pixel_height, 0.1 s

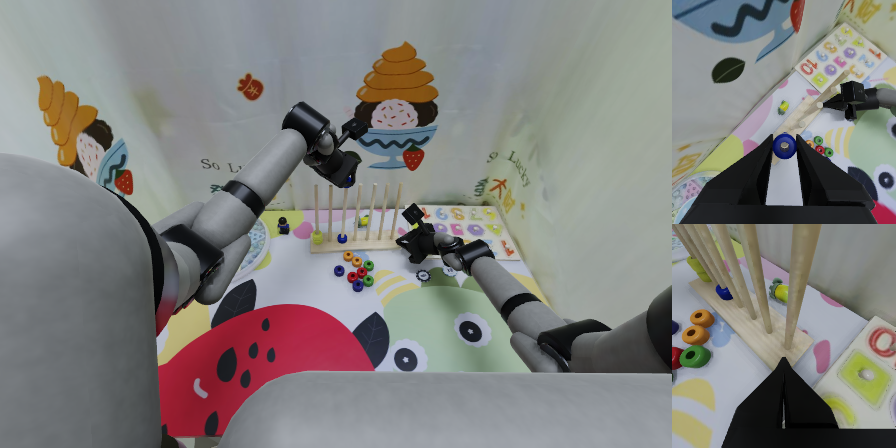R 177 651 552, -57 60 56, 70 0 72, 0. L 25 447 577, 41 82 40, 70 0 -71, 28. Base. Camera 674, 0 72 69, 100 0 0

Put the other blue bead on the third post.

R400243020499499499500 L347180224500500500472 B500500500
